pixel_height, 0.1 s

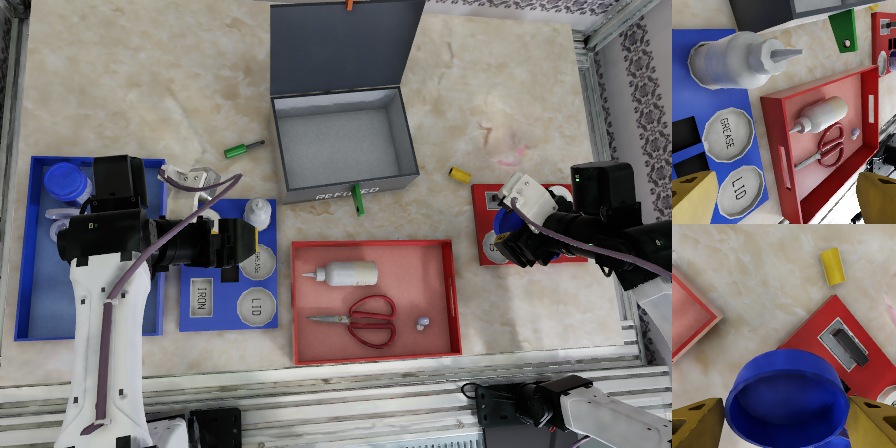R 432 708 171, -14 94 32, 63 -16 76, 60. L -18 710 130, 70 69 19, 72 -69 -11, 68. Camera 860, 18 96 22, 98 -19 0

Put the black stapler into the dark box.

R520233135485496487460 L211248152502502512499
